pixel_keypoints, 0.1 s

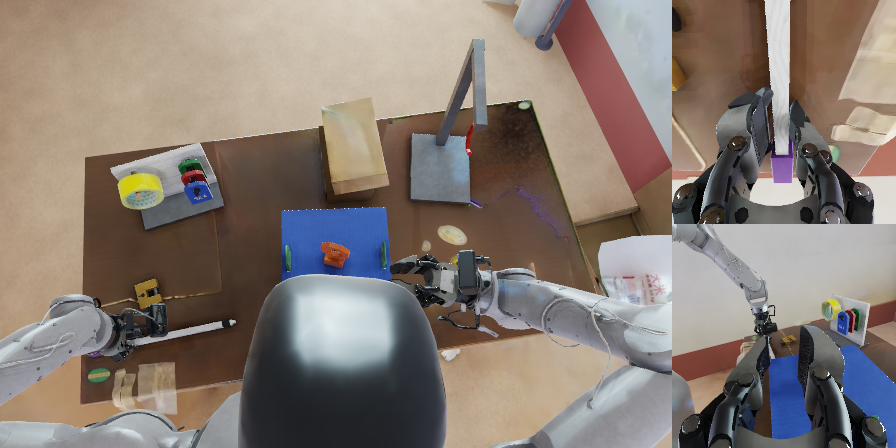R 105 90 937, -96 -20 -19, 10 -89 44, 24. L -463 269 1185, 7 33 94, 21 92 -34, 12. Camera 1224, 1 -35 -93

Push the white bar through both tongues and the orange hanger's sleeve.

R619593500558594499559556501 L271666499298683501297670497
